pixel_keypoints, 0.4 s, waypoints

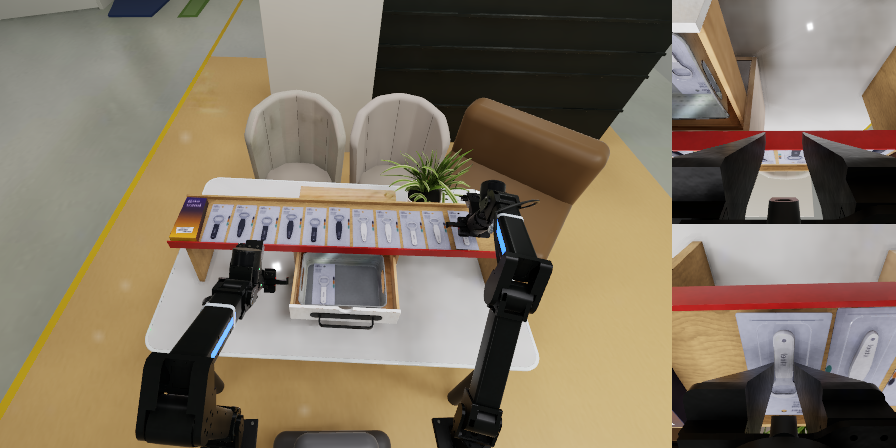R 405 30 1075, -1 31 95, -100 -5 0, 18. L -206 143 932, -1 0 100, -100 -4 -1, 31. Camera 1095, 3 -63 -77

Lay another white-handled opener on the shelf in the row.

R644498509631514509624514509 L414591500414578500436579500
